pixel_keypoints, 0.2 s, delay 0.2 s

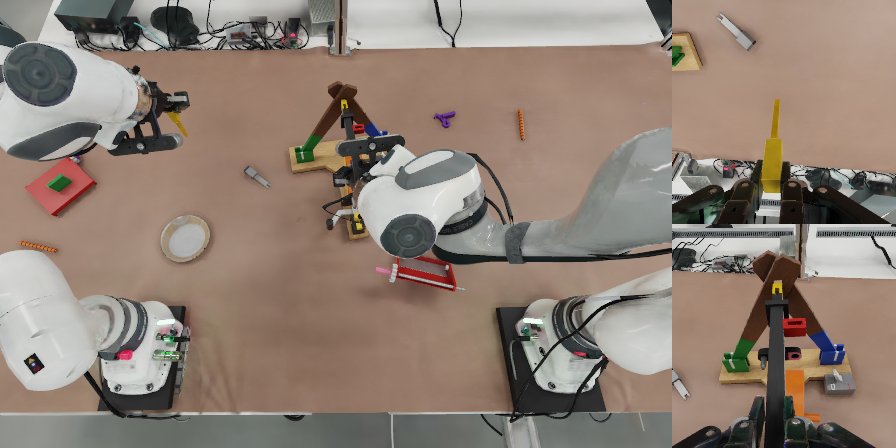R 50 -131 746, -12 -42 90, 98 -17 5, 16. L -355 -252 715, -4 -24 97, -99 15 -1, 14. Camera 934, -1 -35 -94

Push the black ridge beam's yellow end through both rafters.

R534432501517409502526408500 L307315500332326500341325500
